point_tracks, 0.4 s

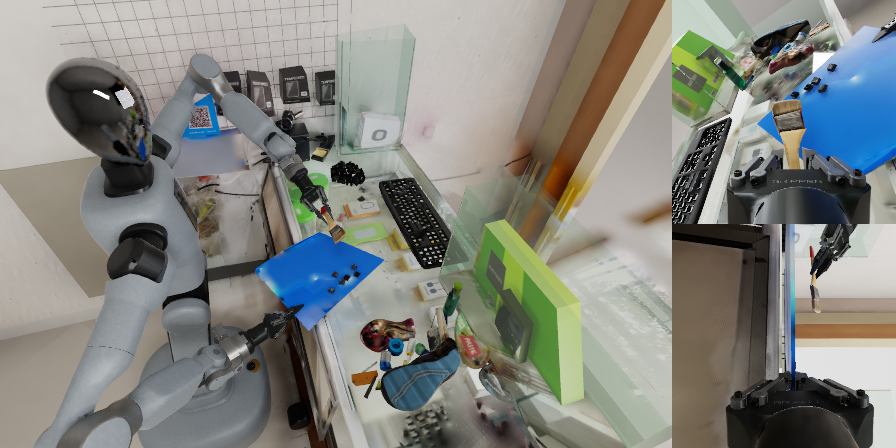R -102 242 1131, 78 -43 45, 0 -72 -69, 4. L -23 -13 1290, 56 83 -9, -81 56 16, 23. Camera 983, 0 -71 -70
0: (265.7, 329.7, 1.076)
1: (301.2, 309.2, 1.139)
2: (300.7, 304.4, 1.123)
10: (309.2, 190.6, 1.301)
11: (323.8, 223.7, 1.294)
12: (334.2, 216.4, 1.287)

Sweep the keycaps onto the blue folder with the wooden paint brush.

0: (265.4, 324.1, 1.092)
1: (303.1, 307.0, 1.144)
2: (302.7, 303.1, 1.130)
10: (330.2, 188.2, 1.350)
11: (346.1, 218.8, 1.352)
12: (350.4, 216.0, 1.360)
